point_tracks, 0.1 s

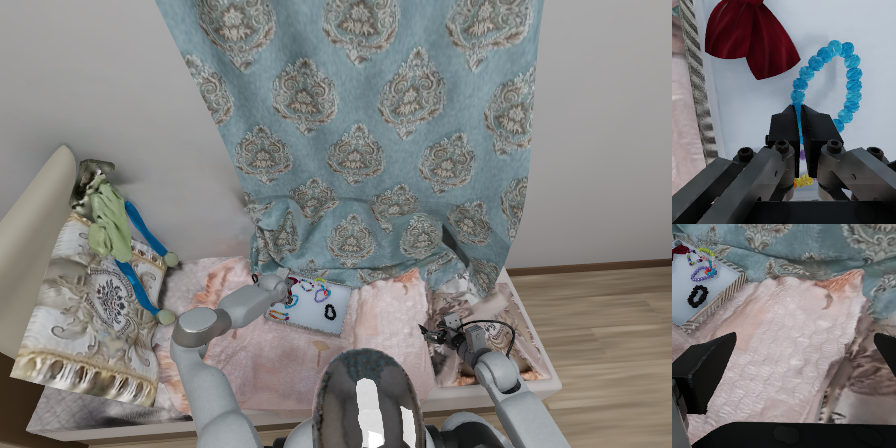R 326 328 1136, -31 -18 93, 93 -27 25, 98. L -213 335 1427, 5 39 92, 93 31 -18, 7. Camera 1345, 0 -66 -75
0: (453.7, 337.6, 1.024)
1: (416.3, 325.9, 1.121)
2: (446.0, 314.2, 1.151)
10: (280.7, 296.9, 1.316)
11: (289.2, 303.2, 1.424)
12: (283.5, 301.0, 1.429)

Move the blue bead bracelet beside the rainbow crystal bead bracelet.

10: (279.2, 297.0, 1.316)
11: (286.9, 303.2, 1.425)
12: (282.5, 301.6, 1.428)
